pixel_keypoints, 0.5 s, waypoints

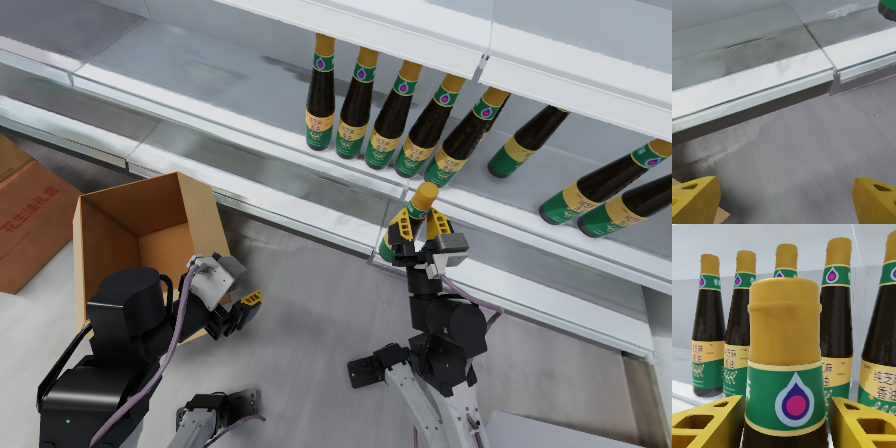R 143 -17 468, -7 -99 12, 99 -5 9, 41. L -173 106 488, 47 -30 83, 76 62 -21, 65. Camera 905, 11 -46 -88

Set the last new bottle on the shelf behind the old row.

R634598380630480356643480348 L347639527424610524391564528
